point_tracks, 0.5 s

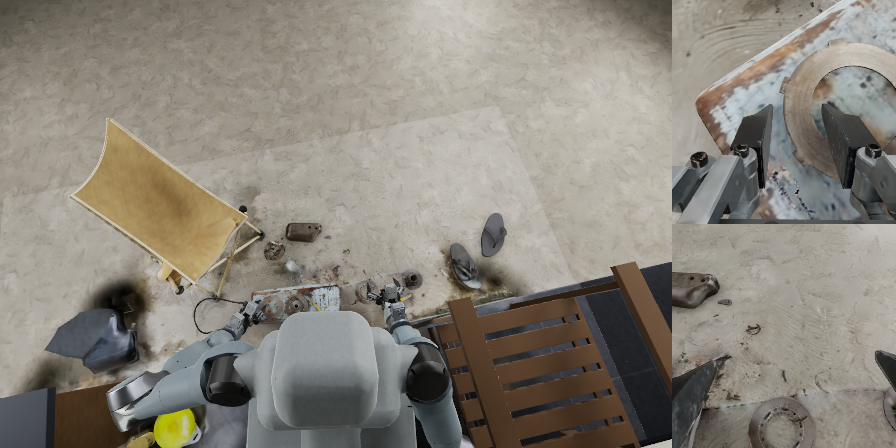R 173 219 1367, -17 -53 83, 98 -17 9, 101. L -316 343 1505, 32 -29 90, 86 48 -16, 32. Camera 1612, 0 -31 -95
0: (389.3, 302.1, 1.268)
1: (365.0, 283.0, 1.361)
2: (395.1, 277.2, 1.373)
10: (247.4, 318.3, 1.397)
11: (267.8, 306.7, 1.501)
12: (257.7, 300.4, 1.509)

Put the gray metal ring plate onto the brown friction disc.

10: (246.8, 318.9, 1.391)
11: (267.3, 307.3, 1.495)
12: (257.2, 301.0, 1.504)
